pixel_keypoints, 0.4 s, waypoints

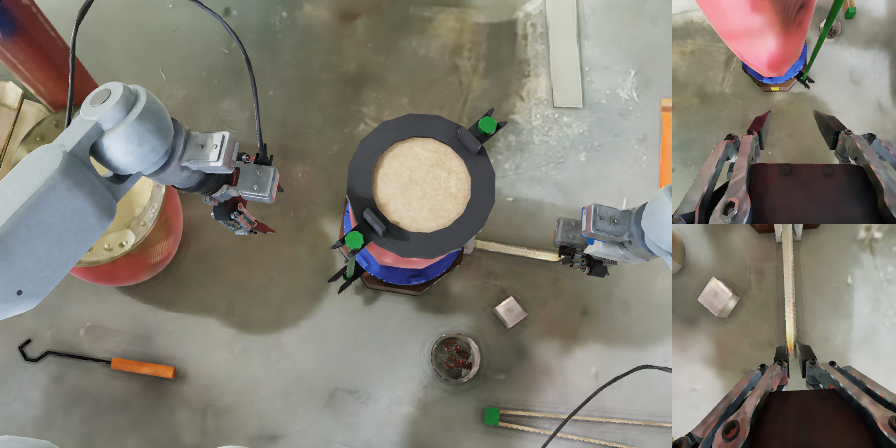R 366 54 1243, -23 19 95, 16 -96 23, 13. L -87 -20 1081, 48 28 83, -16 96 -23, 59. Camera 1247, 0 -23 -97

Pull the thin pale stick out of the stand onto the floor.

R789522465742549470743531467 L388437499434521499444436500
